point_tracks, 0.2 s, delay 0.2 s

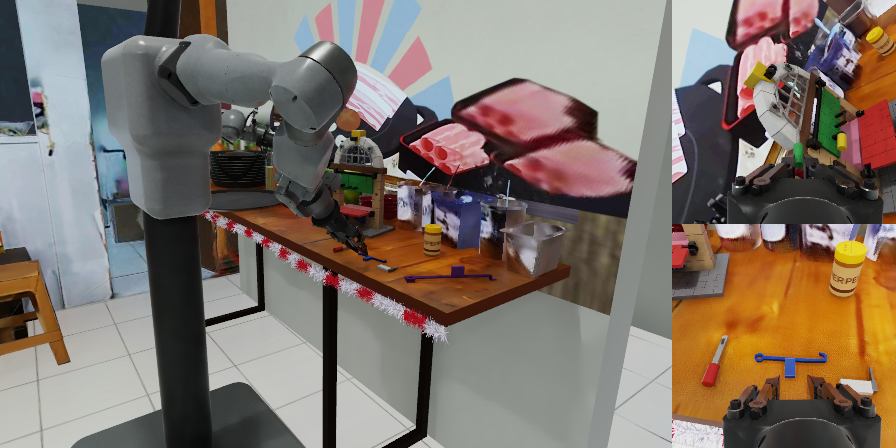R 66 72 1180, 48 56 68, 72 19 -67, 33. L -85 -240 1536, 95 32 6, -28 89 -36, 11. Camera 399, 1 -97 -25
0: (339.3, 226.1, 1.099)
1: (353.3, 249.0, 1.197)
2: (368.5, 253.6, 1.162)
10: (278.4, 143.2, 1.529)
11: (310.2, 158.3, 1.530)
12: (312.9, 150.7, 1.541)

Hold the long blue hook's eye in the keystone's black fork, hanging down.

0: (342.8, 230.3, 1.114)
1: (356.4, 252.5, 1.212)
2: (371.2, 257.1, 1.178)
10: (278.4, 143.2, 1.529)
11: (310.7, 156.9, 1.532)
12: (312.4, 152.1, 1.539)
